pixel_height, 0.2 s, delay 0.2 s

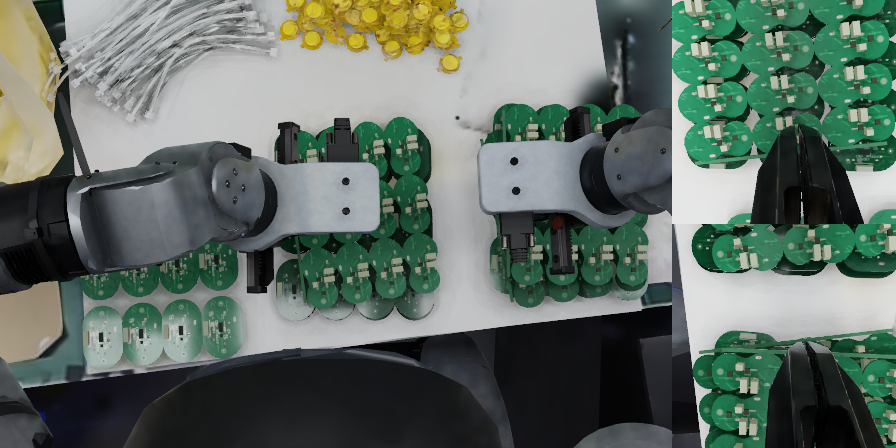R 140 662 113, -44 90 -2, -3 1 100, 0. L -14 668 104, 41 91 4, 2 3 -100, 0. Camera 726, 0 99 15, 100 0 0

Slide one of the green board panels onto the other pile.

R553205062500502499500 L359210063500501499500
